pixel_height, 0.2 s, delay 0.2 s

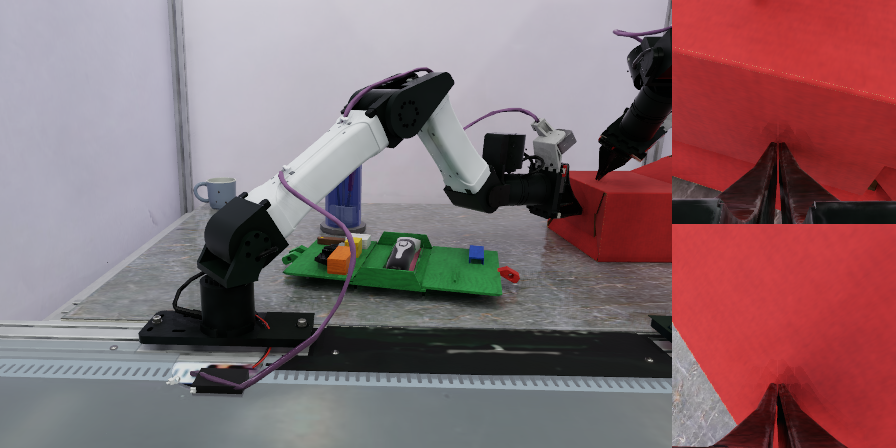R 506 158 949, 5 74 67, 64 50 -59, 0. L 454 221 929, 95 4 30, 30 0 -95, 0. Camera 300, 0 26 96, 100 0 0

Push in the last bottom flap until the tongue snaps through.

R607186119488500500500 L591207080500500500500
